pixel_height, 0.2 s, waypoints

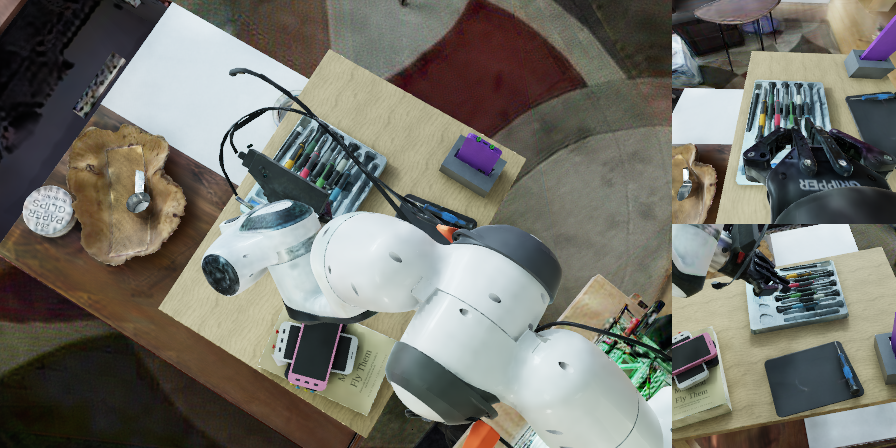R -35 1348 389, 38 72 58, 85 -1 -53, 17. Camera 1643, 0 97 24, 100 0 0

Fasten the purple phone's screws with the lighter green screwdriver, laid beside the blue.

R309193277501501501499
